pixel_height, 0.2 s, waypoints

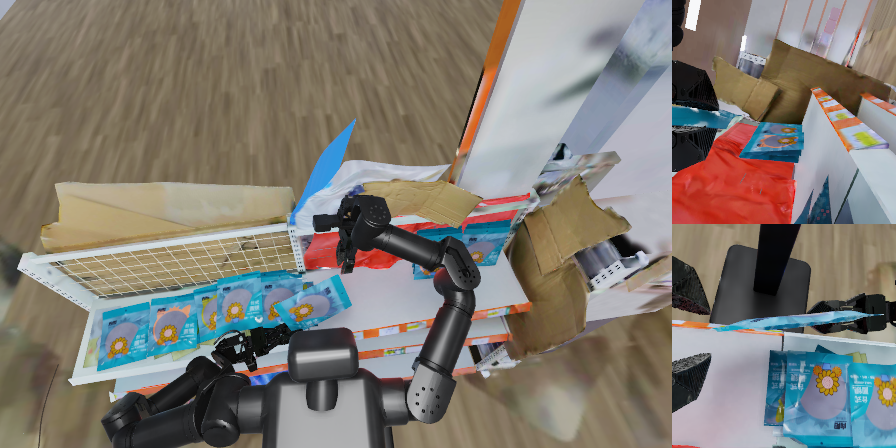R 1 1016 518, -21 93 -31, -26 25 93, 37. L -149 1221 386, 94 8 33, -33 31 89, 9. Camera 1375, -1 83 56, 100 2 0

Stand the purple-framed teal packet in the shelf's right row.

R337266376494492493499 L300328157503502503491
